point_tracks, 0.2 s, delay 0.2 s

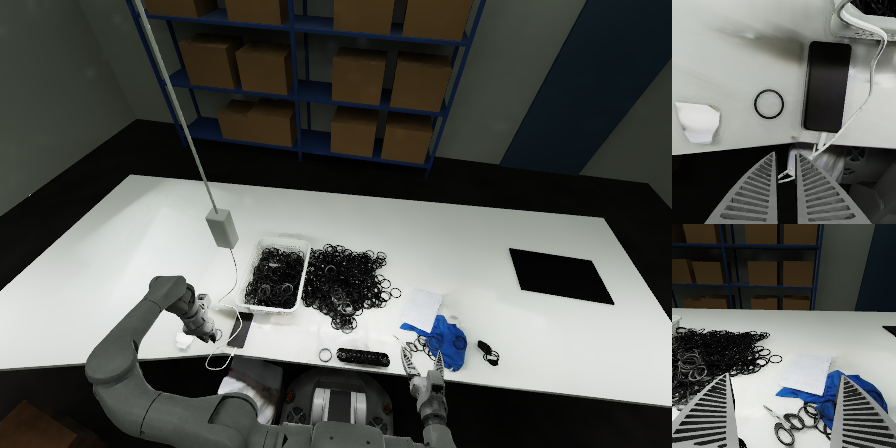R 302 458 1029, 10 -42 90, 99 10 -6, 119. L -499 460 1144, -3 69 72, 100 3 1, 20. Camera 1280, 3 -69 -73
0: (426.6, 382.5, 0.921)
1: (400.8, 349.4, 1.034)
2: (440.0, 354.4, 1.025)
10: (201.1, 326.6, 1.057)
11: (215.6, 339.8, 1.144)
12: (205.4, 339.5, 1.144)

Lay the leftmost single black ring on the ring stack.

10: (194.0, 322.1, 1.087)
11: (208.7, 334.8, 1.175)
12: (198.5, 335.0, 1.173)
